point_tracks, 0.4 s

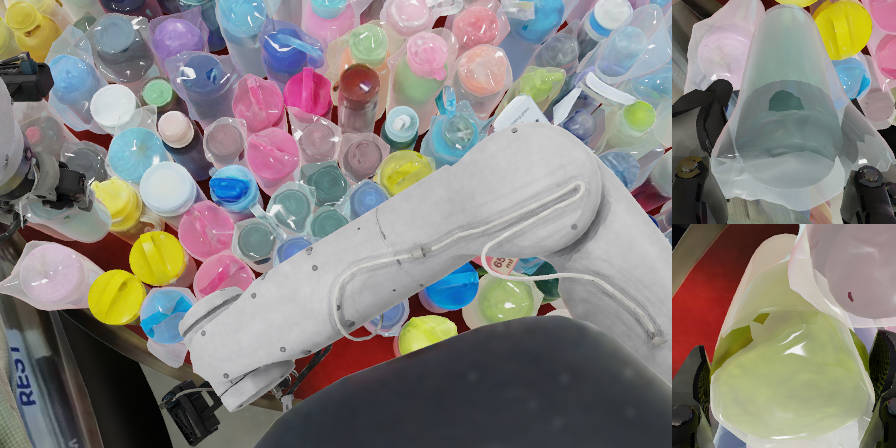R -95 168 907, 0 21 98, -60 -78 17, 83. L -304 -25 762, 0 21 98, 100 -3 1, 55. Camera 1049, 0 -21 -98
0: (252.1, 349.5, 0.789)
1: (286.4, 385.2, 0.898)
2: (240.6, 320.7, 0.916)
10: (8.2, 169.4, 0.644)
11: (92.7, 199.9, 0.762)
12: (23.9, 201.8, 0.761)

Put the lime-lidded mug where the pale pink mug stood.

0: (251.6, 347.1, 0.801)
1: (276.1, 370.0, 0.913)
2: (249.1, 331.7, 0.924)
10: (8.2, 169.5, 0.644)
11: (74.2, 200.4, 0.762)
12: (42.4, 201.2, 0.762)
